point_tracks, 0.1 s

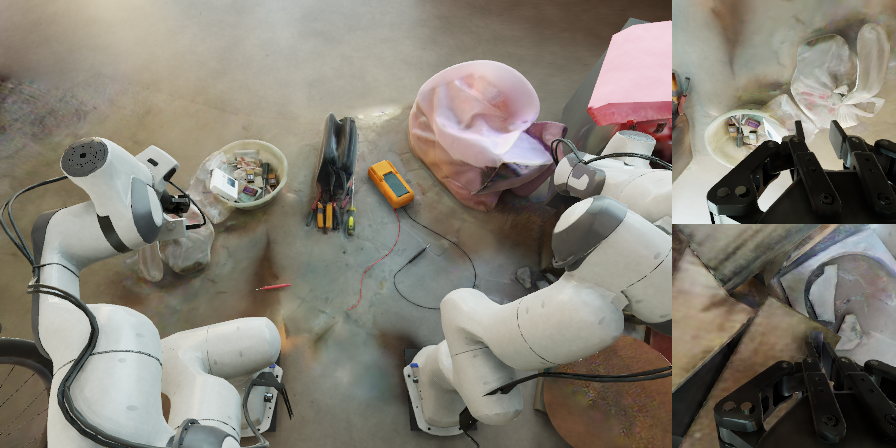R 670 58 1063, 2 74 67, -97 18 -17, 12. L -386 -24 890, -5 22 97, -99 13 -8, 31. Camera 1117, 1 -46 -89
0: (592.7, 212.3, 0.983)
1: (579.1, 243.7, 1.066)
2: (569.2, 245.9, 1.061)
10: (150.0, 199.1, 0.773)
11: (160.9, 215.0, 0.888)
12: (183.1, 212.2, 0.892)

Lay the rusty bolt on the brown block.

0: (590.5, 211.6, 0.989)
1: (577.3, 242.9, 1.072)
2: (570.9, 244.4, 1.069)
10: (150.0, 199.1, 0.773)
11: (161.0, 215.0, 0.888)
12: (182.9, 212.2, 0.892)
